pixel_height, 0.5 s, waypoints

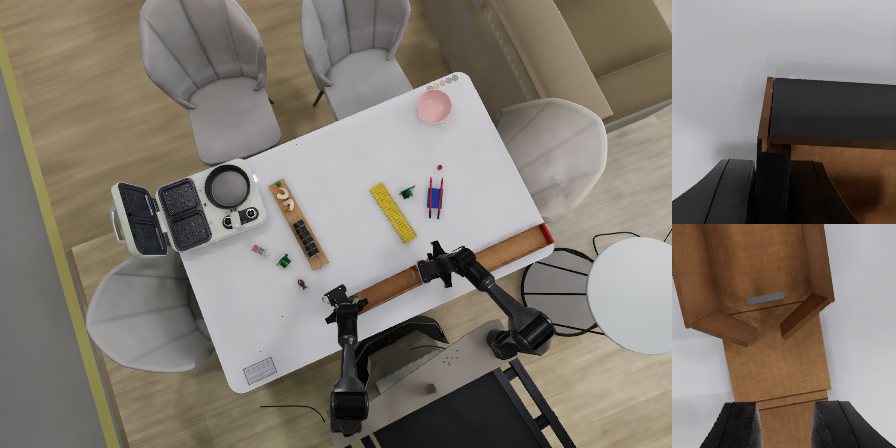R 316 1399 55, -20 98 -5, -29 -1 96, 18. L 24 1457 -90, 1 100 0, 90 -1 43, 8. Camera 1497, -1 99 15, 100 1 0

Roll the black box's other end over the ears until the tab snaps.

R444263103499548491494 L346311040500500501492
